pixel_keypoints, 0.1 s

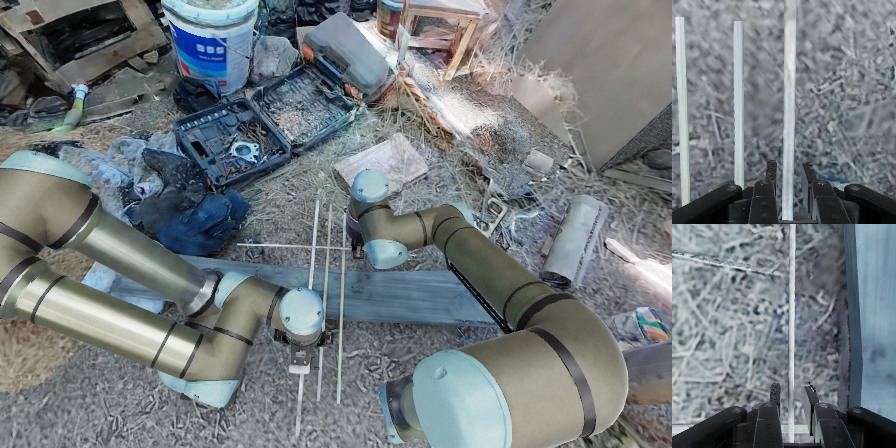R 54 65 1039, -6 46 88, -4 88 -47, 22. L -77 289 916, -6 47 88, -100 -7 -3, 22. Camera 1045, 1 -47 -88

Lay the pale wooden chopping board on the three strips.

R527491466521511472521535468 L466649459456666464477668465
